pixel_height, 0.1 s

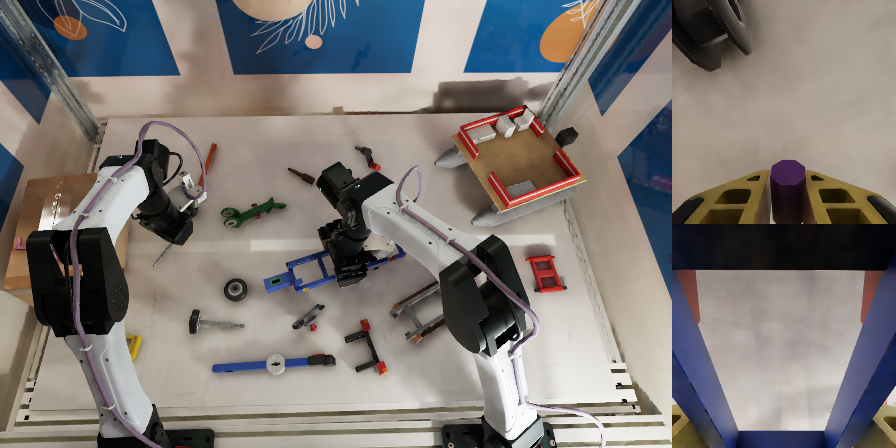R 1 847 369, -26 96 -10, 35 0 -94, 64. L -332 870 443, 3 100 1, 87 -2 -49, 13. Camera 905, 0 88 48, 100 0 0

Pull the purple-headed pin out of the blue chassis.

R335264058500500500459 L177241017498500504487
